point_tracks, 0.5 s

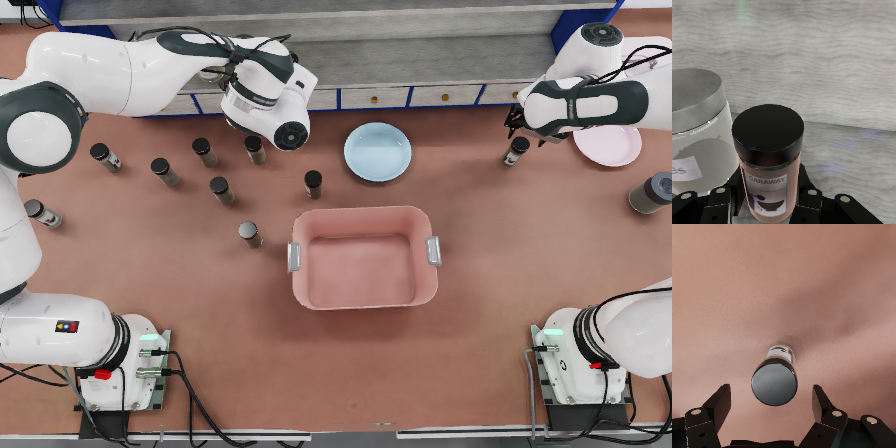R 482 -217 1075, 4 35 94, -93 -32 16, 72. L -149 -399 1095, -17 -65 74, 98 -19 6, 43. Camera 1045, -1 -35 -94
0: (545.1, 110.3, 0.963)
1: (543.6, 143.8, 1.068)
2: (507.2, 133.4, 1.083)
10: (282.0, 89.4, 1.006)
11: (290.5, 68.0, 1.096)
12: (266.3, 72.1, 1.093)

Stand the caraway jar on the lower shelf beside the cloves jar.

0: (545.8, 112.1, 0.965)
1: (542.4, 145.6, 1.071)
2: (506.4, 134.9, 1.083)
10: (284.3, 87.9, 1.012)
11: (285.9, 67.4, 1.100)
12: (277.0, 68.7, 1.099)
